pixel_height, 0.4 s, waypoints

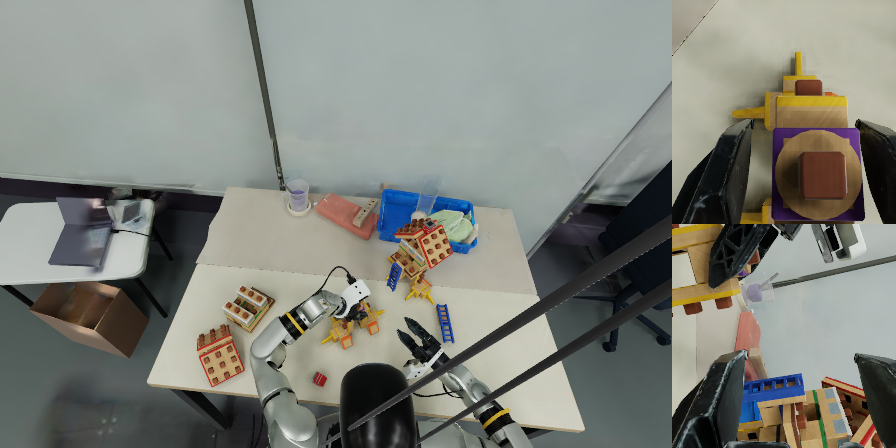R 203 837 375, -65 -2 76, 14 -98 10, 55. L 98 894 459, 61 71 35, 48 2 -88, 49. Camera 1016, 2 75 66, 100 -3 0

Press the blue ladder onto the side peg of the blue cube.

R415328181484517514501 L351311162498506497506
